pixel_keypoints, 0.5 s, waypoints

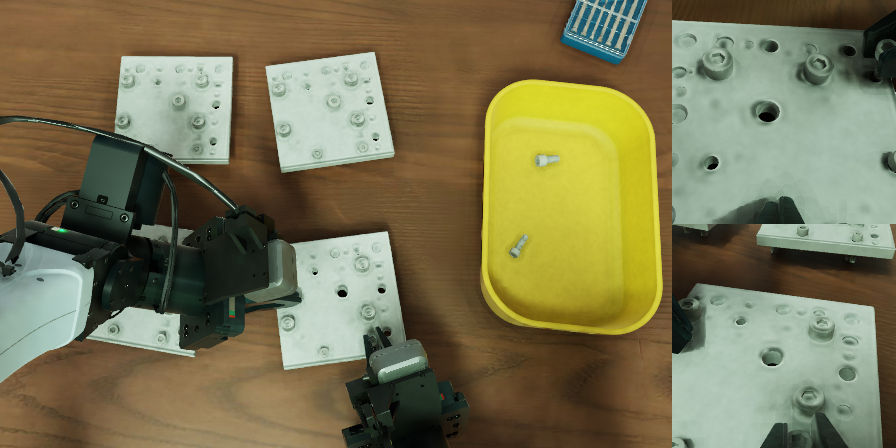R 36 110 653, -30 -73 61, 95 -30 11, 8. L -47 69 674, 79 20 58, 6 91 -40, 0. Camera 712, 2 -30 -95

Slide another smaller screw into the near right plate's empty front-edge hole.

R589865513530692515552682513 L328586510443633517442603517
